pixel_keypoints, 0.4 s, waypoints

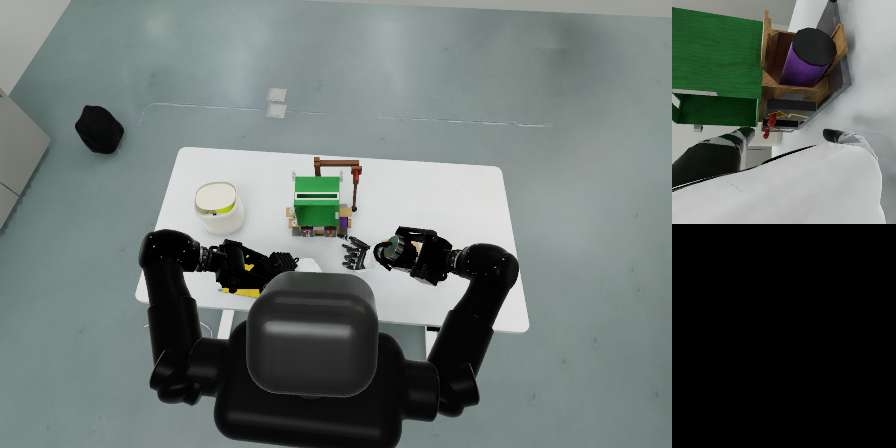R 17 51 1188, -73 -52 45, 20 47 86, 62, tips -26 124 205, -30 197 211, -39 127 163, -60 130 156, -82 134 150. L -78 210 1152, 1 82 57, 75 -38 54, 85, tips 27 95 188, 24 210 191, 37 127 148, 58 132 141, 79 136 135. Camera 1099, -1 -47 -88

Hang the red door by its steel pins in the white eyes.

R535557500503515497508534503t500502500i500499500r500500500 L471561497489593499459622496t500501500i500499501
